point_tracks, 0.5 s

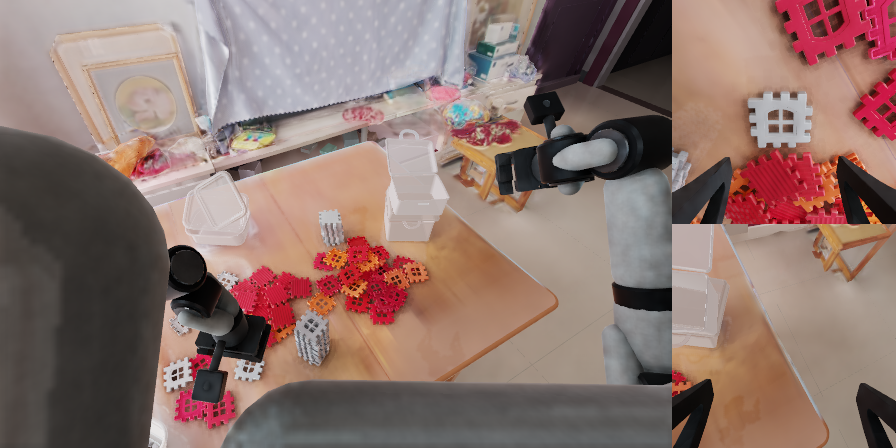R 339 -93 592, 14 -5 99, 98 -15 -15, 89. L -175 240 619, 0 69 72, -99 -10 10, 66. Base. Camera 681, 0 -69 -72
0: (562.1, 163.0, 0.473)
1: (494.2, 177.0, 0.600)
2: (559.2, 166.2, 0.584)
10: (226.8, 322.0, 0.532)
11: (219.8, 349.5, 0.623)
12: (264.4, 356.0, 0.615)
base: (0.000, 0.000, 0.000)

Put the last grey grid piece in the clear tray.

0: (561.9, 163.1, 0.474)
1: (494.0, 177.0, 0.600)
2: (559.0, 166.2, 0.584)
10: (228.3, 323.1, 0.539)
11: (221.1, 350.0, 0.631)
12: (265.9, 357.1, 0.621)
base: (0.000, 0.000, 0.001)
